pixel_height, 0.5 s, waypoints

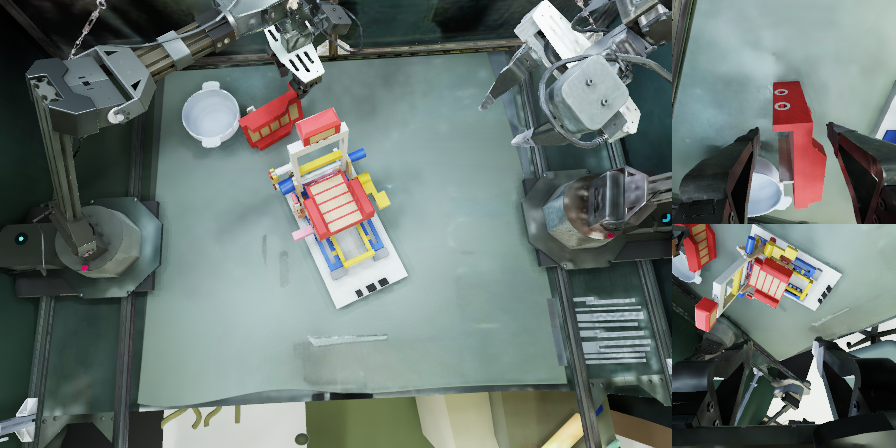R 192 450 243, -49 86 -13, 69 30 -65, 49. L -91 747 487, -2 100 -1, 55 0 -84, 55. Camera 861, -1 97 26, 100 1 0

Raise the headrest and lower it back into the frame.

R464118419479507508501 L293080126501500498501
